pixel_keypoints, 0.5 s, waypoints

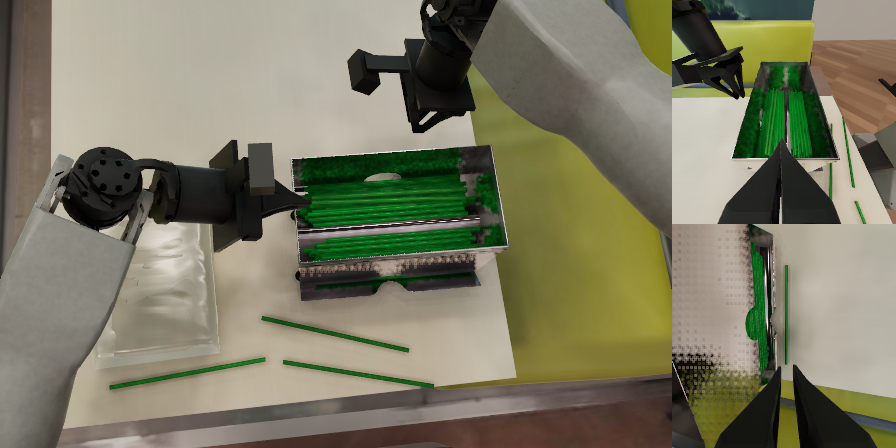R 104 -130 806, -16 49 86, -11 -87 47, 14. L -40 -23 704, 85 5 52, 9 96 -25, 0. Camera 844, 5 -27 -96

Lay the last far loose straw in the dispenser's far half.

R601285564578398551572364554 L362463513464488515463462516
